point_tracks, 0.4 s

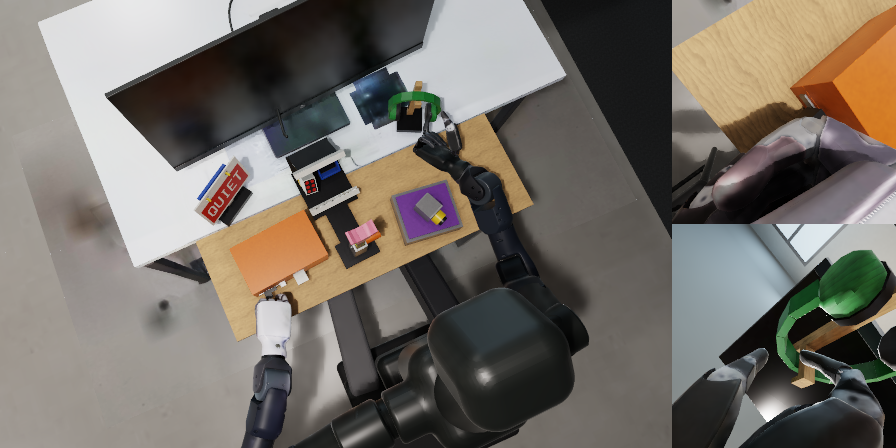R 250 -273 1393, -15 -97 -21, -75 -2 66, 26, tips 16 94 171, 17 137 185, 0 92 117, -19 97 120, -36 104 117. L -151 212 1385, -20 -13 97, 18 -98 -10, 55, tips -5 85 166, -4 155 177, 10 97 113, 24 100 112, 41 104 109. Camera 1456, 0 -20 -98
0: (441.7, 162.0, 1.418)
1: (444.5, 113.4, 1.378)
2: (428.3, 115.4, 1.408)
3: (0.016, 0.094, 0.171)
4: (0.017, 0.137, 0.185)
5: (0.000, 0.092, 0.117)
6: (-0.019, 0.097, 0.120)
7: (-0.036, 0.104, 0.117)
10: (279.8, 324.3, 1.268)
11: (277.5, 294.8, 1.381)
12: (272.3, 324.0, 1.388)
13: (-0.005, 0.085, 0.166)
14: (-0.004, 0.155, 0.177)
15: (0.010, 0.097, 0.113)
16: (0.024, 0.100, 0.112)
17: (0.041, 0.104, 0.109)

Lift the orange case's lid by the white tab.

0: (443.1, 164.4, 1.415)
1: (453.1, 115.4, 1.357)
2: (423.1, 118.2, 1.416)
3: (0.016, 0.087, 0.172)
4: (0.017, 0.146, 0.187)
10: (279.7, 326.1, 1.268)
11: (277.9, 296.2, 1.378)
12: (274.2, 320.2, 1.389)
14: (-0.004, 0.153, 0.177)
